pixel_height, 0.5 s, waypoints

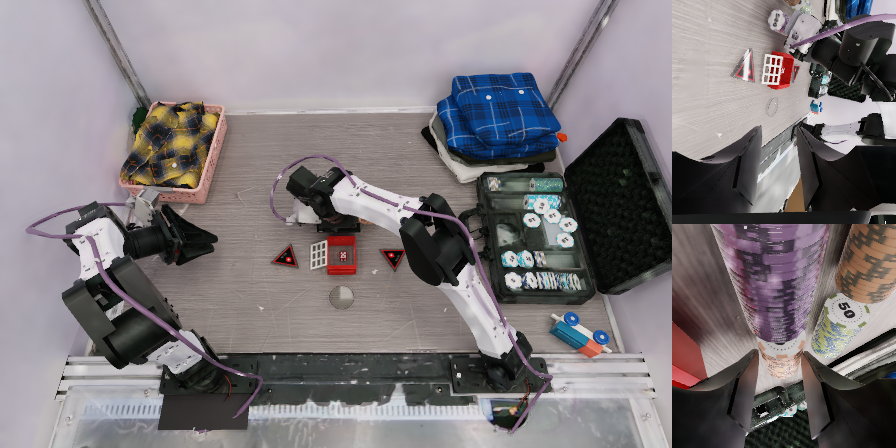R 36 920 555, 19 90 39, -1 -39 92, 37. L -284 796 423, 71 46 53, 44 -88 19, 33. Camera 955, -2 87 50, 100 2 0

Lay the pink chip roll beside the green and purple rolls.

R358216036500500500520 L208241159500500500501
